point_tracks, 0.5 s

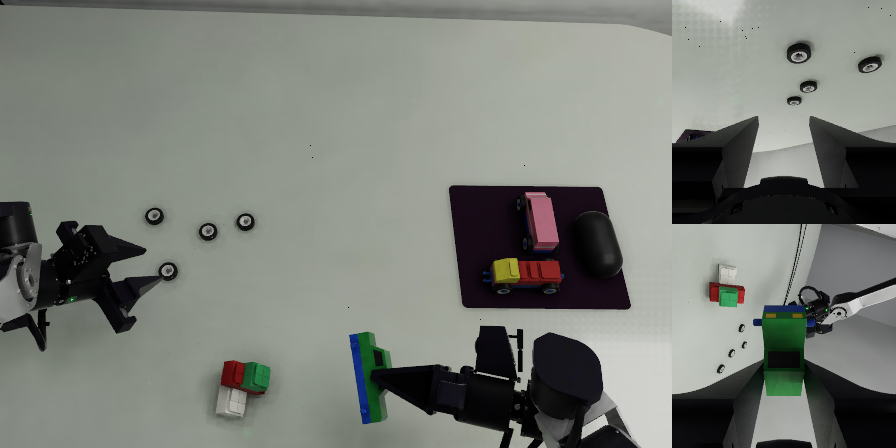R 53 167 689, -94 -13 32, -28 -24 -93, 31. L -257 57 858, 56 -8 83, -59 -74 32, 46. Camera 885, 1 -46 -89
0: (497.1, 401.5, 0.651)
1: (389.6, 377.4, 0.713)
2: (379.9, 376.9, 0.665)
10: (66.4, 280.0, 0.759)
11: (135.0, 247.7, 0.869)
12: (158.9, 284.9, 0.847)

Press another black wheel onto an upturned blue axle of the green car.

0: (512.4, 419.0, 0.645)
1: (397.7, 396.0, 0.688)
2: (394.8, 396.9, 0.653)
10: (67.0, 287.6, 0.793)
11: (129.8, 256.6, 0.905)
12: (155.2, 290.0, 0.883)
